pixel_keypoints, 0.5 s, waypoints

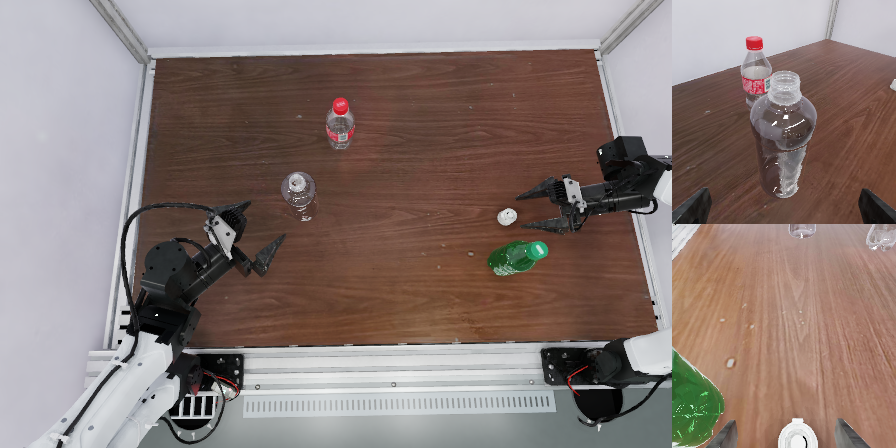R 380 -25 734, -86 17 49, -3 -96 28, 57. L -134 -4 668, 67 -61 42, 72 66 -20, 92. Camera 786, -1 -25 -97

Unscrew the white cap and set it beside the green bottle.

R762462487693509488686450489 L375555488451522485406458484
